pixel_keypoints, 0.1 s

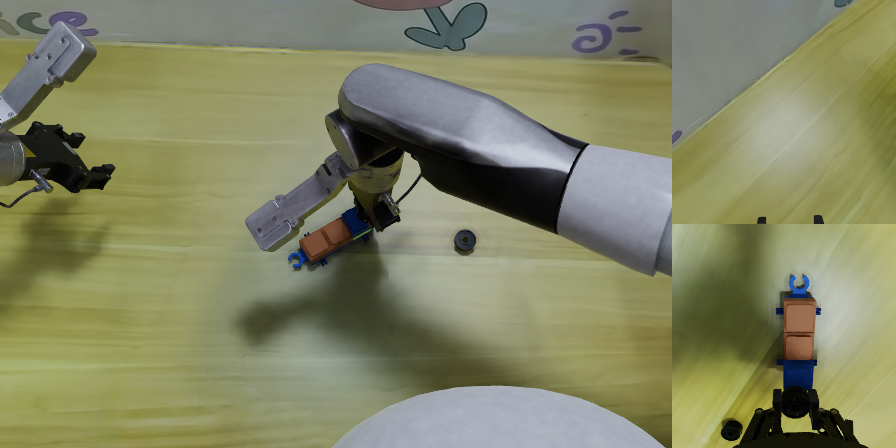R 39 -18 1072, -1 30 95, -51 -82 25, 25. L -284 -77 1017, 35 -8 93, 70 68 -21, 46. Camera 1087, 0 -29 -96

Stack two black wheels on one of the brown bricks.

R538422498542493499526454497 L174403501266430501226370501
